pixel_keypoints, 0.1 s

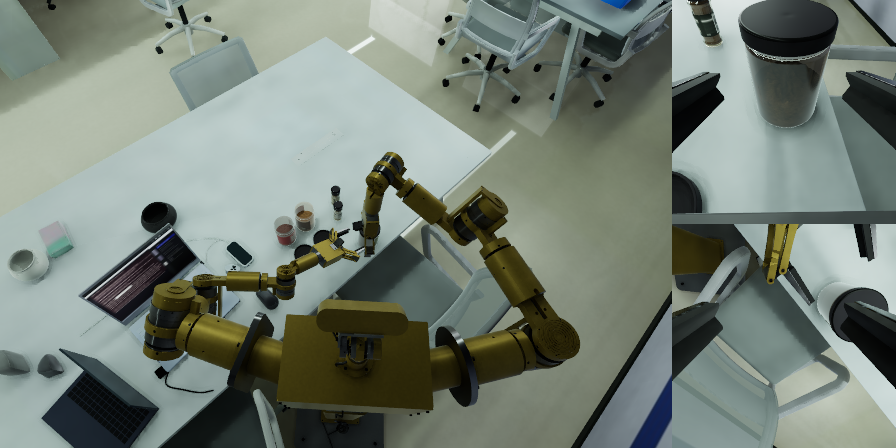R 106 68 1325, -1 48 88, -5 -88 48, 89. L 87 58 1485, 67 -27 69, 64 67 -37, 89. Camera 1423, 1 -48 -88

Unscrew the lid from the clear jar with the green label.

R532505500531551498528506502 L509534519538535516518505519
